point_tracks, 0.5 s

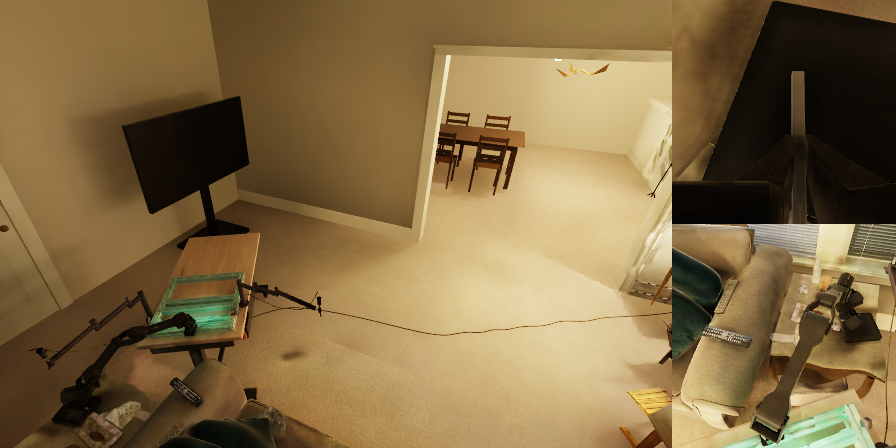R -1314 937 1741, -57 74 37, -12 -52 85, 4. Camera 1856, 0 -86 -51
0: (84.8, 395.2, 1.696)
1: (76.5, 410.6, 1.730)
2: (79.0, 405.9, 1.751)

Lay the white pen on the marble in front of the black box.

0: (95.8, 383.5, 1.758)
1: (87.9, 398.5, 1.792)
2: (89.6, 395.0, 1.809)
